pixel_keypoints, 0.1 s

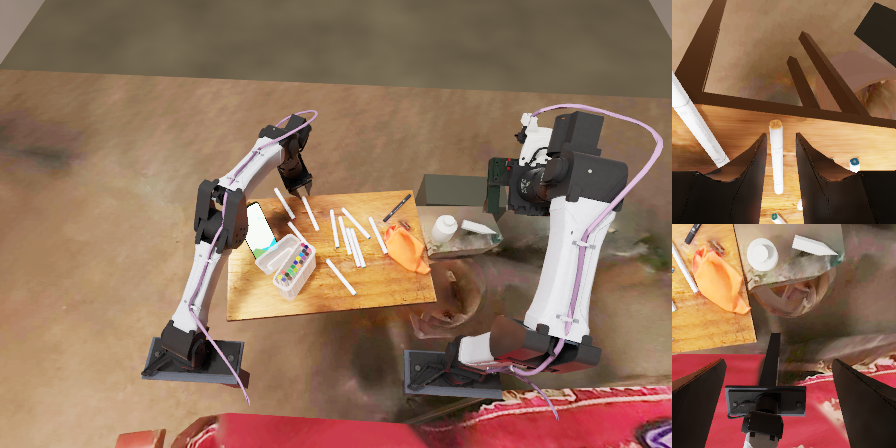R 345 -33 738, 1 -3 100, 100 6 -1, 87. L -99 -93 1095, 9 30 95, 91 -41 4, 23. Camera 954, 1 -47 -88

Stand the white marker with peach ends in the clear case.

R703474500 L460426506473451504462458504
